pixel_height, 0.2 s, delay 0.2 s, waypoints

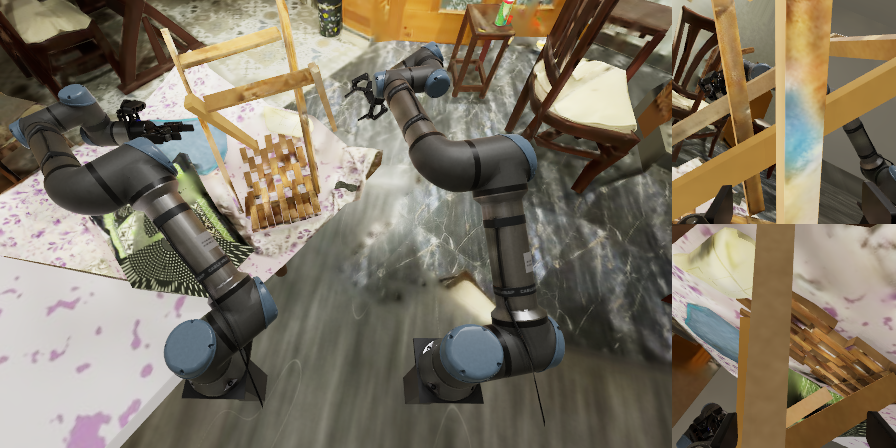R 42 815 969, -83 52 -20, 49 51 -70, 88. L -465 756 805, 100 -6 -4, -6 -45 -89, 88. Camera 1008, -1 85 53, 100 1 0

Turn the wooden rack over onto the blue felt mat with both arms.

R347109181495501504500 L192132247502506494500
